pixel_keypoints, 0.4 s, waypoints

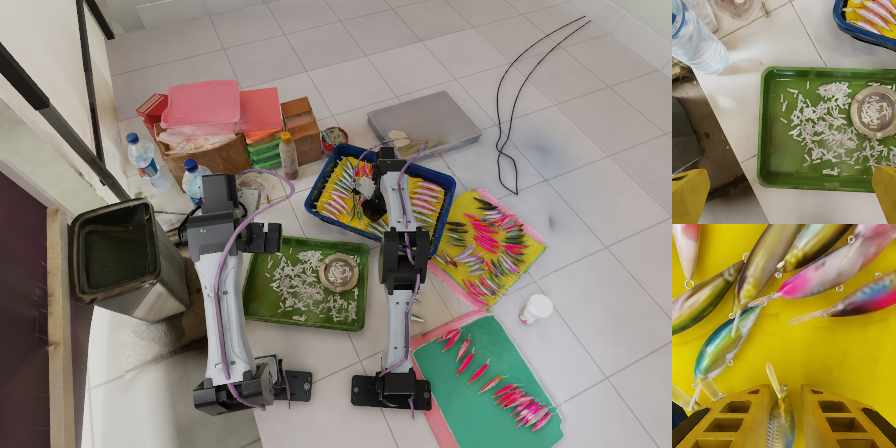R 119 -32 1077, -10 41 91, 70 -62 36, 18. L -190 26 775, 0 5 100, 100 6 0, 94. Camera 994, 1 -50 -87

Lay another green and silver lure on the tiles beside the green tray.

R547457499535488501541481496 L399516500441520500388516500
